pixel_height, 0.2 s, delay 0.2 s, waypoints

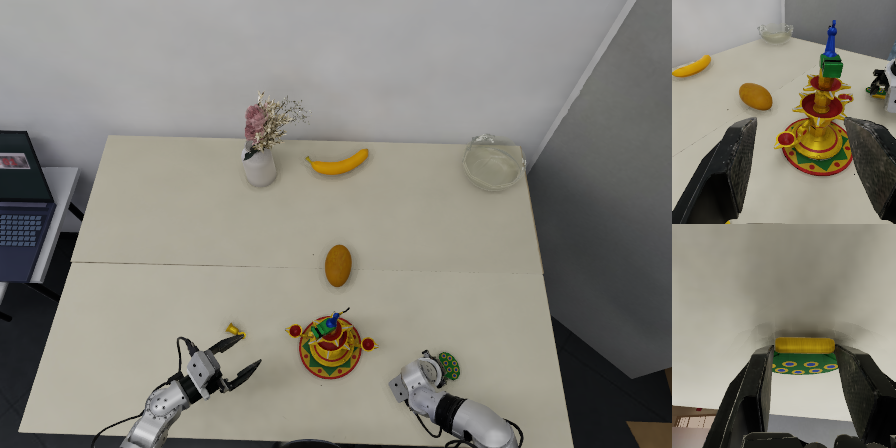R 211 1093 191, 42 88 21, -45 0 89, 36. L -184 907 196, 78 17 60, 61 0 -79, 54. Camera 1107, -1 89 46, 100 2 0

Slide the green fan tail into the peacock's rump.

R439371021500500500464 L248351200500499500501
